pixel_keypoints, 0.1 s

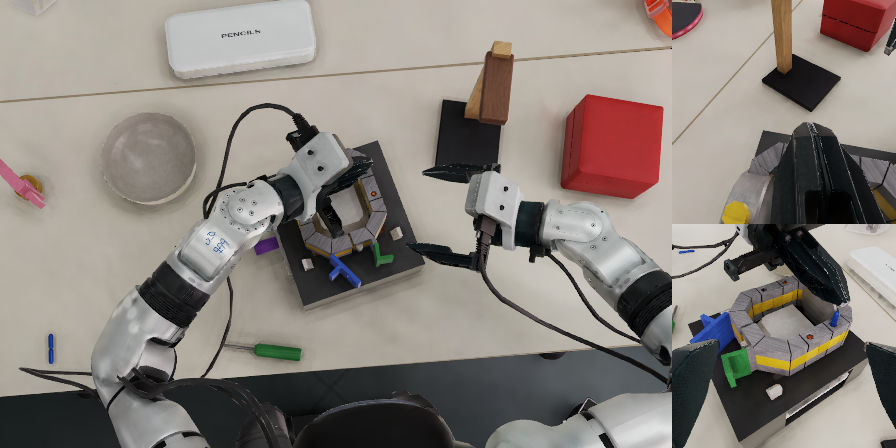R 100 -16 814, -92 -14 36, 24 -94 24, 82. L 33 -70 847, 78 -36 51, 52 83 -21, 0. Camera 938, 0 -24 -97

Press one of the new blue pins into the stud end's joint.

R695501500578546500597414501 L444465507532424506523403506
